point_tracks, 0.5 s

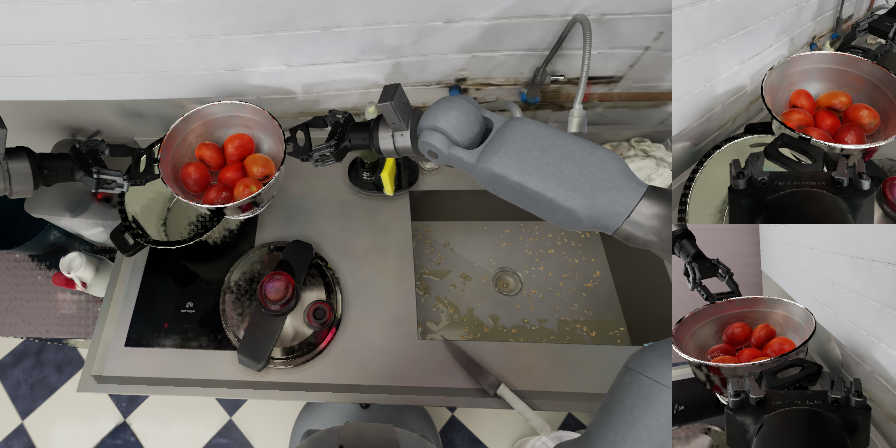R -75 -164 713, -85 -9 53, 33 -87 38, 69. L -353 -114 699, 63 -17 75, 62 70 -36, 69. Camera 899, -7 -42 -91
0: (351.3, 136.8, 0.650)
1: (288.6, 157.5, 0.696)
2: (305.5, 121.5, 0.730)
10: (74.9, 167.3, 0.608)
11: (159.6, 179.1, 0.683)
12: (138.8, 148.7, 0.715)

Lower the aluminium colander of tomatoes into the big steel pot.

0: (283.3, 125.9, 0.681)
1: (231.1, 141.0, 0.731)
2: (240.0, 122.3, 0.750)
10: (18.0, 168.7, 0.634)
11: (100.8, 171.4, 0.719)
12: (89.9, 156.8, 0.736)
